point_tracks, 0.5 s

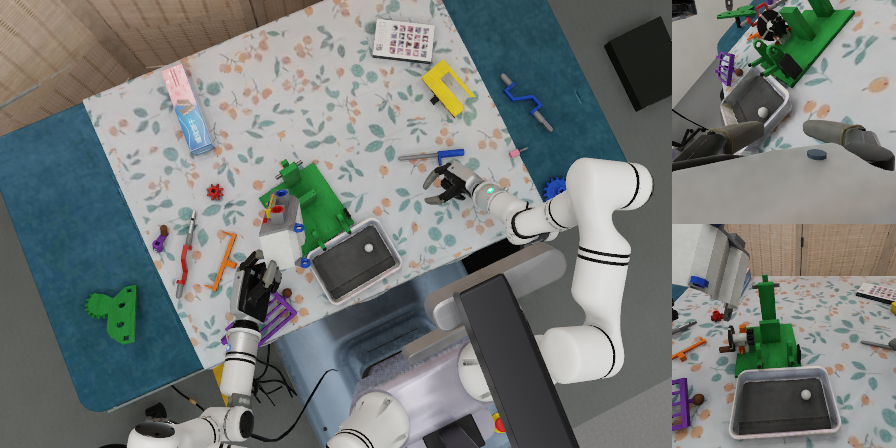R 201 -68 1297, -87 33 37, 2 -72 69, 30, tips -11 71 130, -10 124 137, -17 87 82, -34 86 77, -53 91 74. L -118 67 1119, 62 -69 -38, -29 -65 70, 3, tips -5 80 130, -3 110 136, 7 85 85, 25 87 81, 44 93 78. Camera 1385, 0 -11 -99
0: (478.6, 173.8, 1.253)
1: (427.7, 201.2, 1.280)
2: (425.8, 185.7, 1.315)
3: (-0.011, 0.071, 0.130)
4: (-0.010, 0.124, 0.137)
5: (-0.017, 0.087, 0.082)
6: (-0.034, 0.086, 0.077)
7: (-0.053, 0.091, 0.074)
10: (239.0, 299.2, 1.164)
11: (272.9, 255.0, 1.127)
12: (275.5, 263.5, 1.111)
13: (-0.005, 0.080, 0.130)
14: (-0.003, 0.110, 0.136)
15: (0.007, 0.085, 0.085)
16: (0.025, 0.087, 0.081)
17: (0.044, 0.093, 0.078)

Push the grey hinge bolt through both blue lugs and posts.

0: (495.1, 138.0, 1.271)
1: (455.7, 168.7, 1.355)
2: (452.9, 145.8, 1.371)
10: (238.9, 299.3, 1.165)
11: (272.9, 255.7, 1.126)
12: (275.1, 262.9, 1.112)
13: (-0.005, 0.080, 0.131)
